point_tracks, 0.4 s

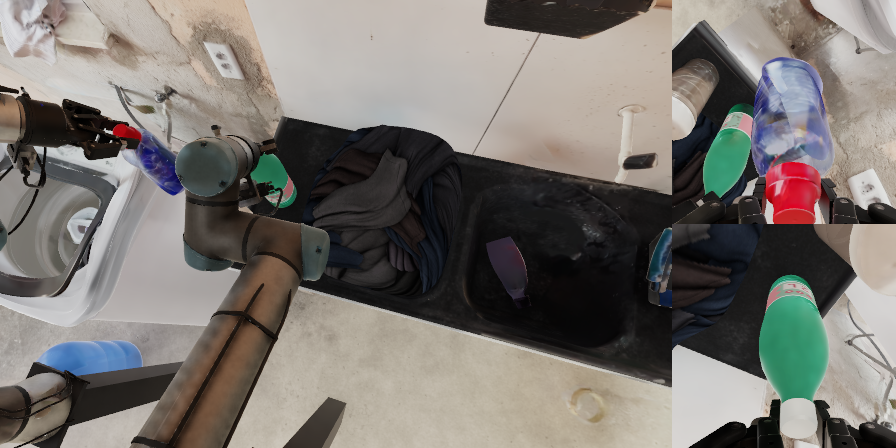R -184 -158 761, -4 -27 96, -97 26 3, 31. L -419 -178 701, 53 -8 84, -59 -74 30, 46. Camera 960, -13 -30 -94
0: (238.7, 155.9, 0.646)
1: (262.5, 148.2, 0.761)
2: (240.2, 154.4, 0.762)
10: (54.8, 125.7, 0.600)
11: (120.5, 124.4, 0.711)
12: (134.0, 146.3, 0.691)

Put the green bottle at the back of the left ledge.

0: (232.0, 147.5, 0.619)
1: (250.6, 142.7, 0.734)
2: (241.4, 145.3, 0.734)
10: (54.9, 125.6, 0.600)
11: (124.6, 131.0, 0.705)
12: (129.8, 139.3, 0.697)
